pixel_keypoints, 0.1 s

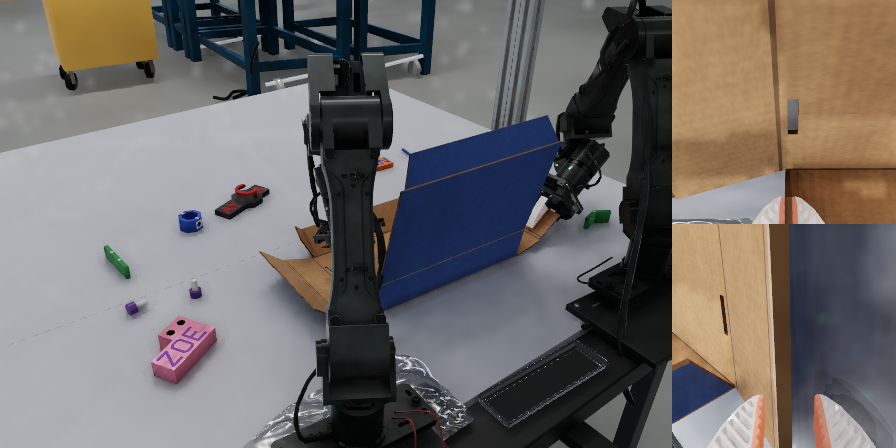R 379 2 1168, -64 77 -5, 55 50 67, 20. L 41 89 981, 25 96 10, 85 -27 45, 3. Camera 625, 0 -86 -51

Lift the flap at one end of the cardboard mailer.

R735427499691491502697504499 L507475500530580499521585501
